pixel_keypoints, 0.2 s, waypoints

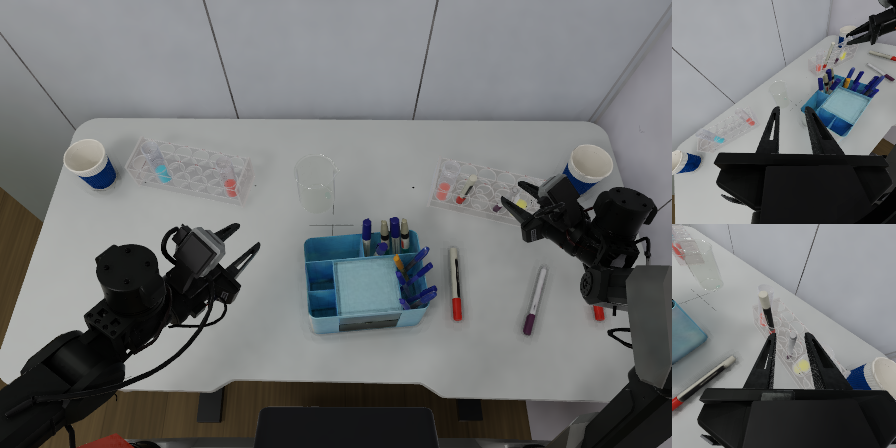R 309 -49 835, -53 -56 64, 77 -64 8, 35. L -128 23 665, 58 -56 59, 74 66 -10, 32. Camera 853, -1 -45 -89

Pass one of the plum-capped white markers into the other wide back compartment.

R734513503671460504680449501 L351619521430551510407512502
